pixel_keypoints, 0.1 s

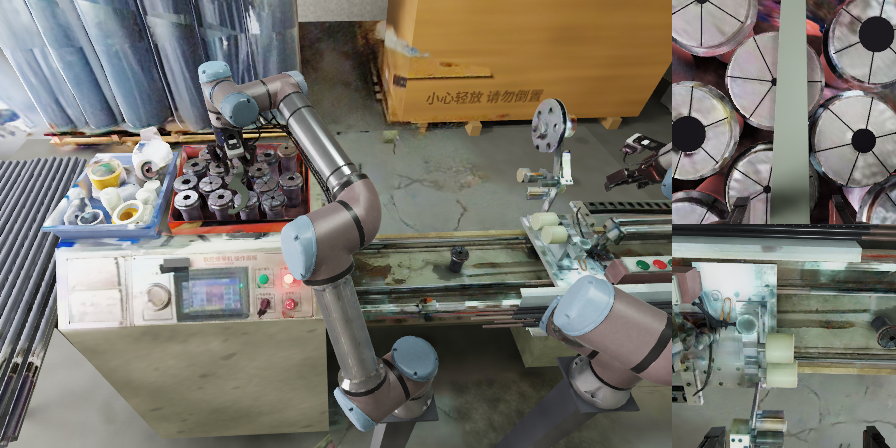R 799 -105 1091, -2 27 96, -100 5 -3, 87. L -296 -155 1165, 0 70 71, 99 9 -9, 54. Camera 1288, 0 -70 -71

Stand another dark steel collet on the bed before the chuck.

L393367494419421493384417496
